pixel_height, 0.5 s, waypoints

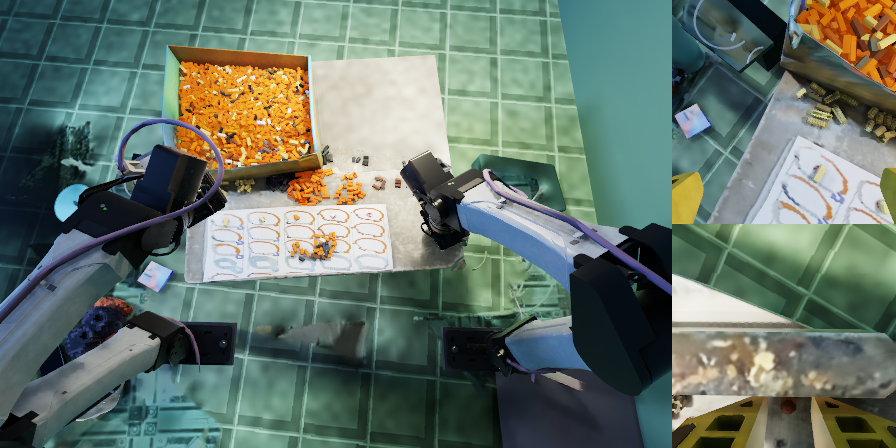R 217 707 183, 26 96 12, 40 1 -92, 22. L -286 595 193, -28 86 43, 84 0 54, 94. Camera 725, -1 97 25, 100 1 0

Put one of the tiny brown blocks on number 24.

R443226013499500499495 L183205130500500500501
